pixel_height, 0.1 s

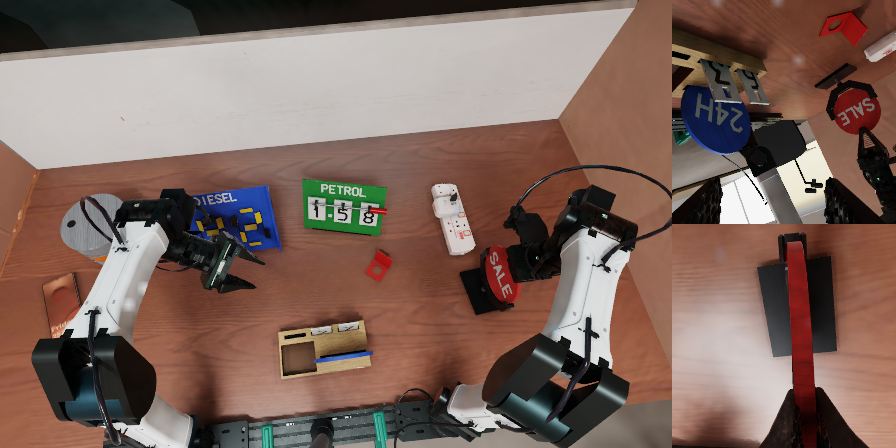R 351 702 243, -6 99 13, 99 4 15, 7. L -175 679 229, 78 62 -10, 43 -40 81, 45. Camera 878, -2 89 45, 100 2 0

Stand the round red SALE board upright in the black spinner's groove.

R513272167501500497493 L255274199500500500501
